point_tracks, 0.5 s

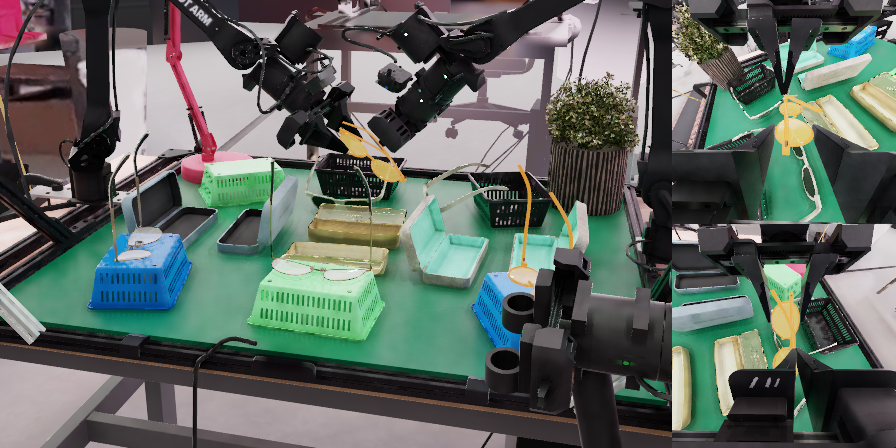R 82 -136 1340, -52 49 70, 53 -46 71, 0. L 21 -136 1368, 75 65 -13, -52 46 -72, 42. Camera 485, 0 -94 -35
0: (430.2, 96.2, 1.256)
1: (383.1, 142.9, 1.333)
2: (389.1, 138.1, 1.347)
10: (295.0, 96.9, 1.383)
11: (339.0, 149.8, 1.346)
12: (358.1, 135.2, 1.391)

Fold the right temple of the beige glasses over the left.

0: (425.9, 97.9, 1.260)
1: (376.1, 146.2, 1.330)
2: (387.3, 137.0, 1.358)
10: (295.1, 96.7, 1.384)
11: (345.9, 144.4, 1.362)
12: (352.0, 139.7, 1.377)
